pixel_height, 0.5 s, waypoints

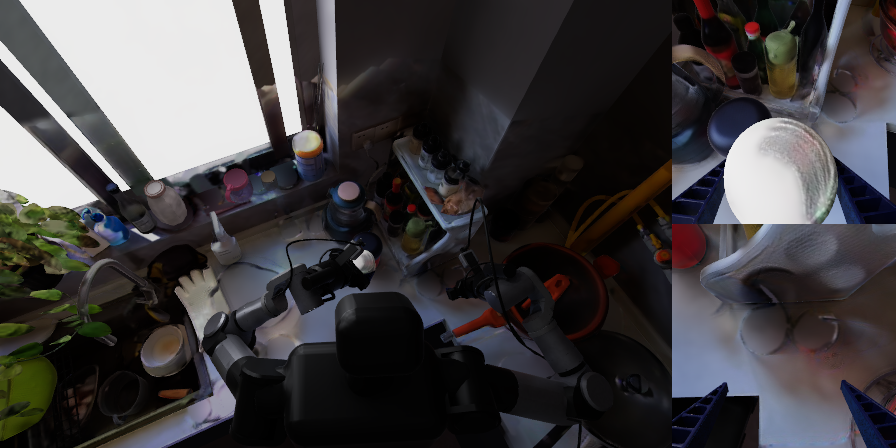R 371 1182 426, -18 88 44, 92 0 39, 103. L 59 1125 474, 62 59 52, 64 0 -77, 84. Camera 1352, -2 88 48, 100 2 0

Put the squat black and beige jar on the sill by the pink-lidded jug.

R462283170500500500501 L307232301500454501477
